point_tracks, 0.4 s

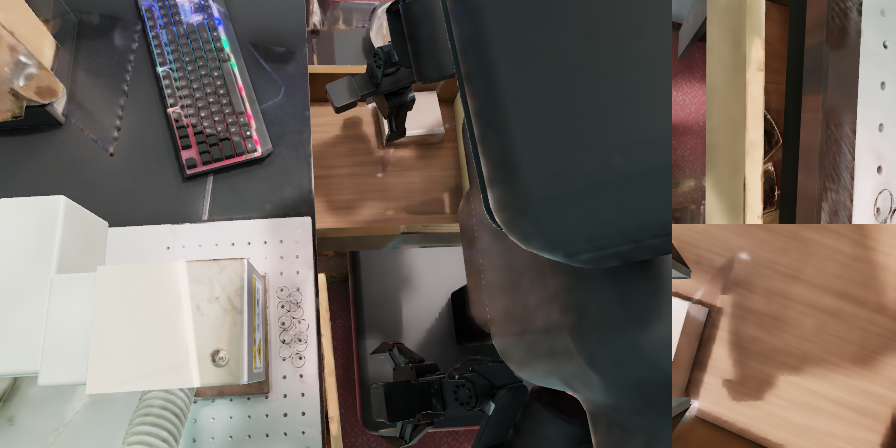R 91 -208 916, -8 30 95, -41 -88 24, 84. L 61 273 736, -62 29 73, -10 -95 29, 107. Camera 686, 0 -29 -96
0: (393.6, 85.2, 0.802)
1: (392.8, 142.1, 0.904)
2: (370.4, 99.3, 0.929)
10: (430.8, 391.7, 0.648)
11: (368.9, 352.6, 0.754)
12: (378.5, 435.8, 0.717)

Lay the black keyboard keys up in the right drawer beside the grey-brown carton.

0: (396.1, 79.5, 0.790)
1: (395.0, 137.1, 0.893)
2: (368.8, 94.1, 0.915)
10: (431.0, 391.8, 0.648)
11: (369.0, 352.7, 0.754)
12: (378.6, 435.9, 0.717)
